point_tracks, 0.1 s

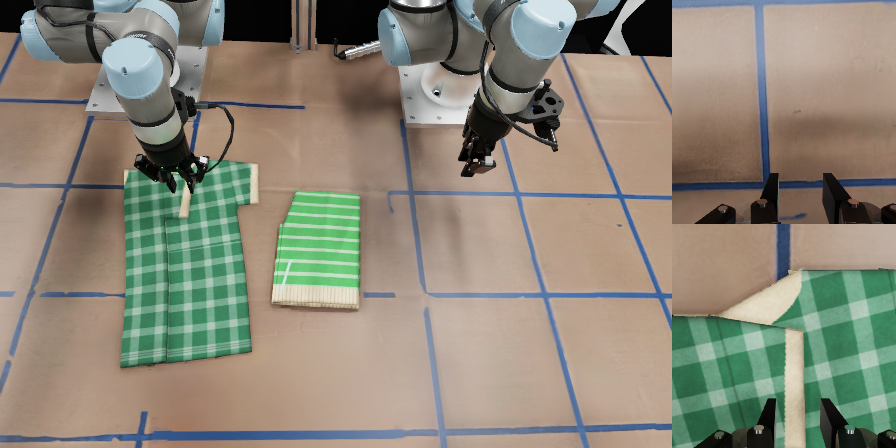R -309 -75 903, -6 50 87, 100 2 6, 32. L 247 -111 846, -7 50 87, -1 87 -50, 32. Camera 810, 7 -50 -86
0: (167.1, 148.7, 0.799)
1: (169.7, 186.5, 0.901)
2: (195.8, 187.1, 0.904)
10: (489.9, 121.0, 0.742)
11: (468.4, 176.3, 0.833)
12: (464.6, 154.3, 0.859)

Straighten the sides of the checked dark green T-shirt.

0: (163.7, 140.4, 0.779)
1: (166.6, 180.0, 0.882)
2: (193.5, 180.6, 0.885)
10: (489.9, 121.1, 0.742)
11: (468.4, 176.3, 0.833)
12: (464.6, 154.4, 0.859)
